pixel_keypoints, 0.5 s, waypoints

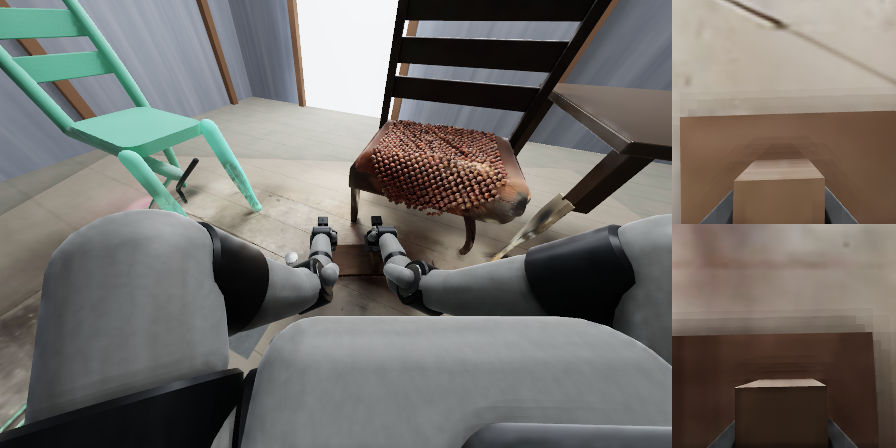R 164 94 884, -1 23 97, 100 0 1, 25. L -53 96 885, 0 23 97, 100 0 0, 25. Base. Camera 683, 0 -70 -72

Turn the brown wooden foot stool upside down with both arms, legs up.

R546529492532537491548537490 L485531495495538495479539494 B500500500
